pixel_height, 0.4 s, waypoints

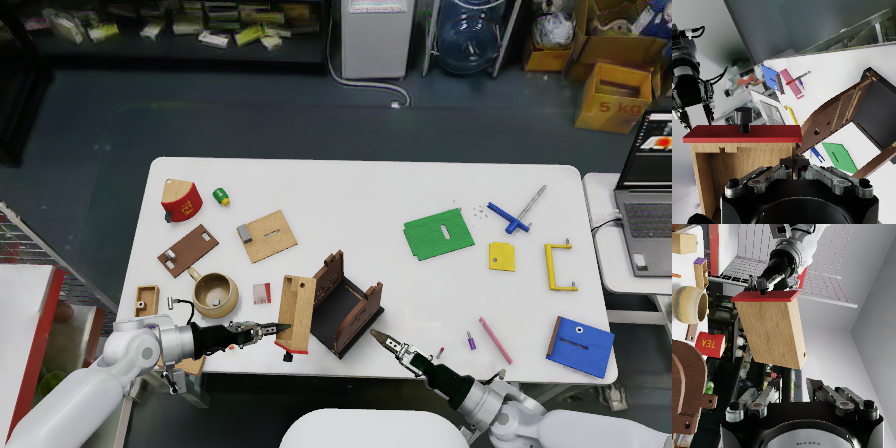R 54 1021 301, -82 -8 57, -4 -98 -20, 28. L -120 1105 344, 92 30 25, -39 84 39, 4. Camera 1338, -2 89 46, 100 2 0

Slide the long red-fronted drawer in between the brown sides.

R376334316500500500501 L268335208503505522496
